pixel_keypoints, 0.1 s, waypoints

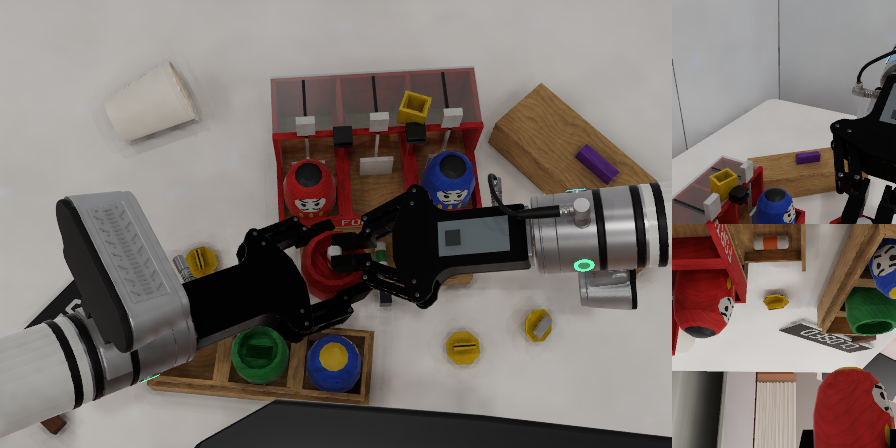R 8 22 579, -95 10 29, -1 94 -33, 10. L -2 31 601, 78 -26 57, 50 81 -31, 52. Camera 764, 0 -36 -93

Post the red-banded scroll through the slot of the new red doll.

R669522503511503507510582500 L365631501508581511489534489
